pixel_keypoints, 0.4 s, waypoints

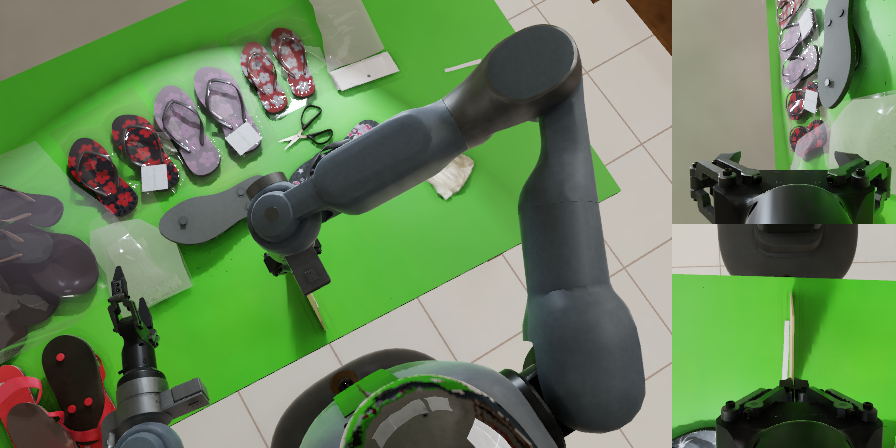R -70 75 1103, -1 27 96, -88 45 -14, 2. L -337 96 1033, -28 -76 58, 11 58 81, 102. Camera 1200, 0 -27 -96

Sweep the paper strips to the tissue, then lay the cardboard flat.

R488516515493538513485545513 L303683500309615502281557498
